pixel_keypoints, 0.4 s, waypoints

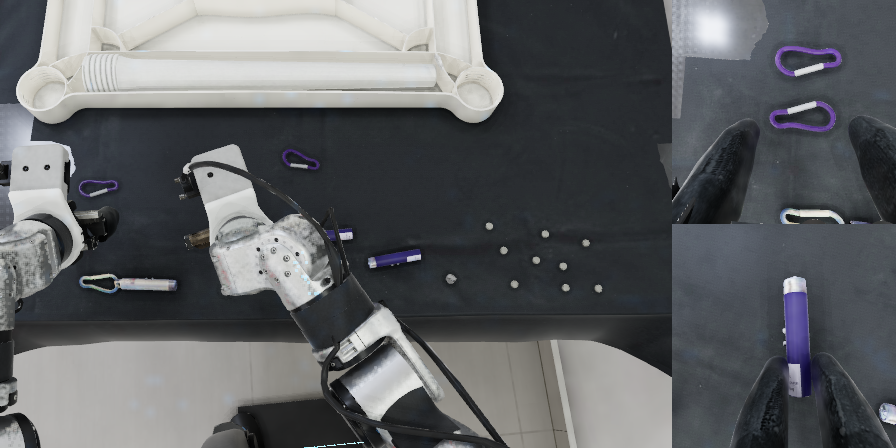R -109 -2 702, -18 -19 96, 93 -34 11, 13. L -287 -8 698, -6 -23 97, 100 -7 4, 54. Camera 719, 3 -26 -96

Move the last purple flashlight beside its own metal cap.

R435529498404516494419499495 L205531500279486500218492500
